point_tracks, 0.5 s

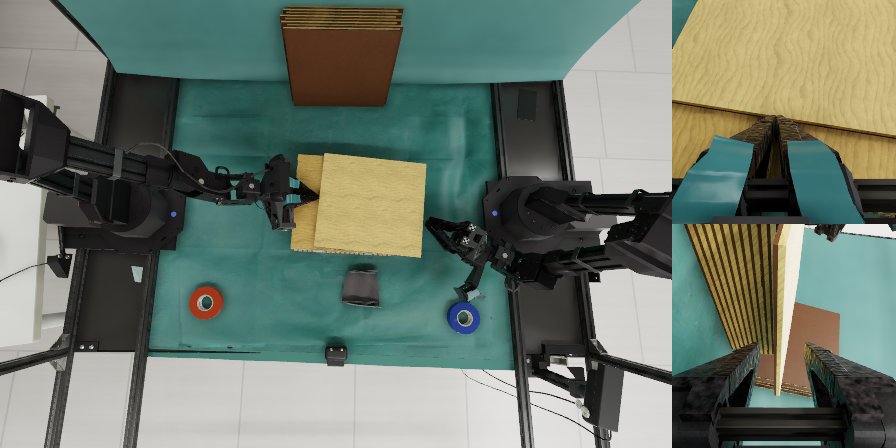R 216 0 723, -87 -45 19, -12 -16 -98, 34. L -49 -61 725, 85 3 53, 7 98 -17, 0. Camera 794, 2 -17 -98
0: (482.4, 249.0, 0.701)
1: (429.6, 226.0, 0.750)
2: (433.7, 222.1, 0.696)
10: (263.3, 193.1, 0.661)
11: (314.7, 201.6, 0.724)
12: (314.2, 193.0, 0.727)

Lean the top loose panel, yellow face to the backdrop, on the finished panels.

0: (482.5, 249.0, 0.701)
1: (429.7, 226.1, 0.750)
2: (433.8, 222.2, 0.696)
10: (239.9, 201.1, 0.639)
11: (297.4, 207.7, 0.693)
12: (295.1, 191.6, 0.699)
